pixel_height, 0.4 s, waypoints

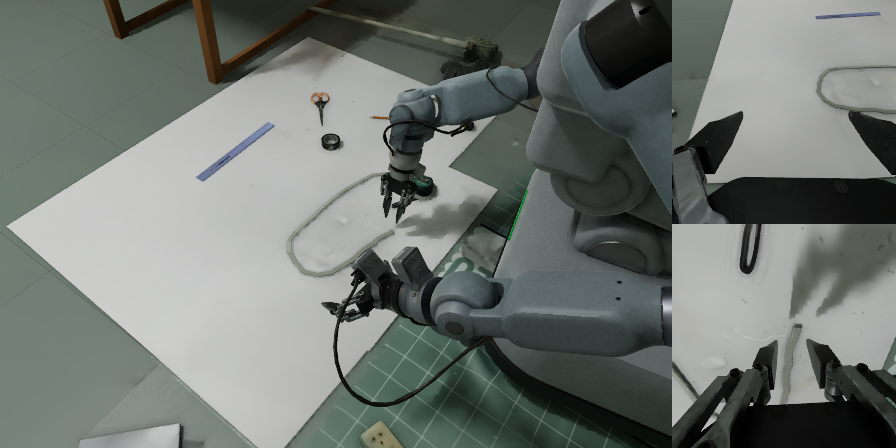R 148 1012 913, -10 98 -20, 76 -5 -65, 32. L 11 836 576, -61 60 52, 65 0 76, 101. Camera 1064, 0 75 66, 100 0 0

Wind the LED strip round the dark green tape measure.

R391220049497507500501
